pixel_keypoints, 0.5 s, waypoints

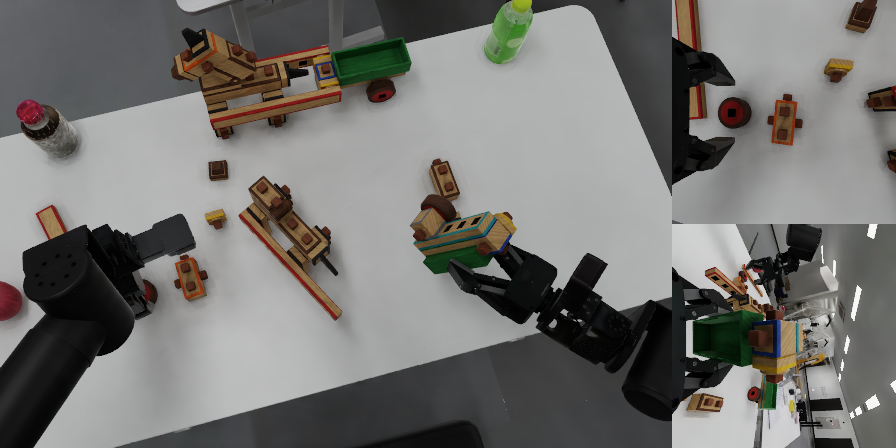R 185 40 900, -81 -52 28, 59 -71 39, 52. L -316 100 1002, 0 27 96, 43 87 -25, 69. Camera 1045, 0 -28 -96

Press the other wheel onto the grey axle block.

R703611500623553509634530491 L284583541319642536299566537
